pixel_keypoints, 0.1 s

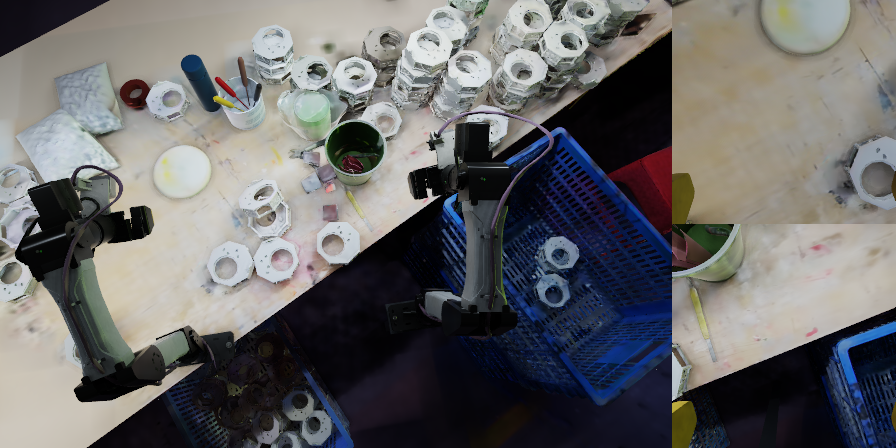R 230 -104 916, -9 -13 99, 97 -25 6, 94. L -460 -8 870, -7 -19 98, 99 -14 5, 94. Camera 1133, 0 -28 -96

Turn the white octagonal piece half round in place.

R595443516564460515588431513
